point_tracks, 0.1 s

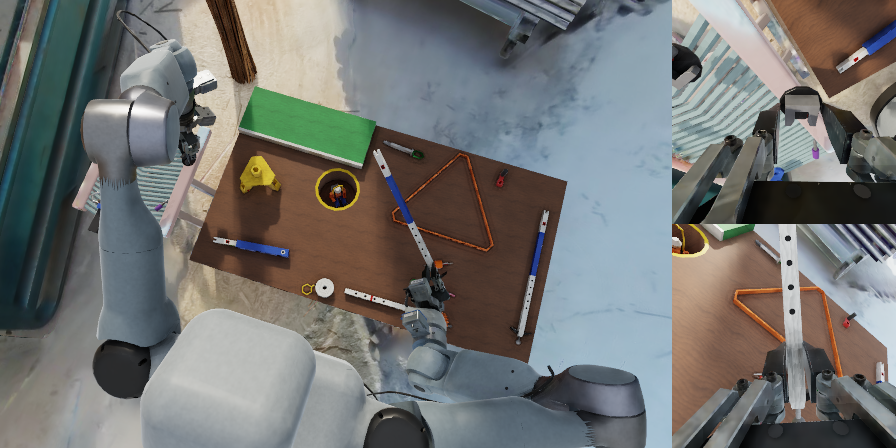R 243 107 1243, 16 -68 71, 83 -30 -47, 14. L -375 -169 1227, -15 50 85, 63 71 -30, 35. Camera 1541, 0 -24 -97
0: (429.7, 303.1, 1.158)
1: (424.7, 267.4, 1.251)
2: (436.8, 264.0, 1.235)
10: (182.3, 125.5, 1.125)
11: (193.6, 164.7, 1.219)
12: (182.0, 150.1, 1.235)

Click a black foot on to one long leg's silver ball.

0: (423.8, 302.2, 1.154)
1: (420.4, 264.1, 1.240)
2: (427.3, 261.7, 1.230)
10: (189.7, 126.2, 1.117)
11: (201.6, 162.5, 1.214)
12: (197.2, 157.7, 1.222)
